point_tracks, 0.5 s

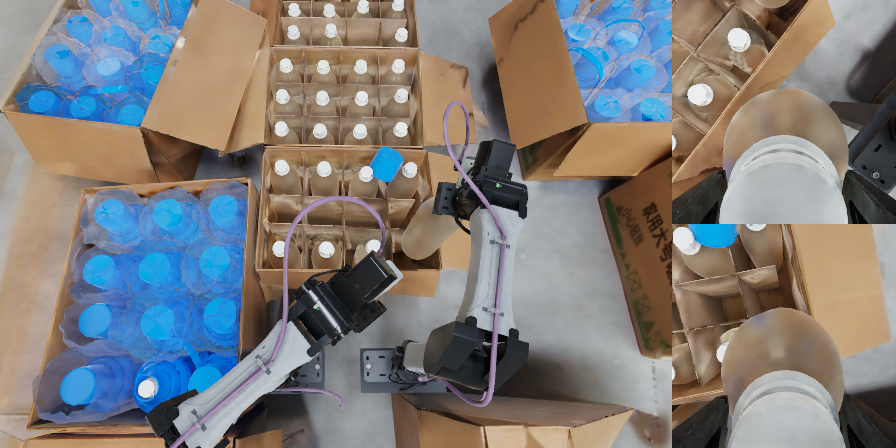R 266 -45 769, 6 -1 100, 98 20 -5, 57. L 50 142 686, 28 9 96, 62 74 -25, 58. Camera 1388, 1 -33 -94
0: (471.2, 201.3, 0.649)
1: (436.2, 200.9, 0.771)
2: (470.0, 207.6, 0.767)
10: (345.9, 301.8, 0.572)
11: (373.4, 309.7, 0.676)
12: (348.6, 279.2, 0.696)

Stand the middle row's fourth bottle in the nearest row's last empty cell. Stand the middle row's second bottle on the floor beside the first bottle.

0: (476.4, 207.5, 0.624)
1: (449.1, 203.5, 0.744)
2: (465.9, 206.2, 0.742)
10: (343.8, 306.5, 0.582)
11: (367.3, 303.4, 0.691)
12: (355.4, 288.7, 0.701)
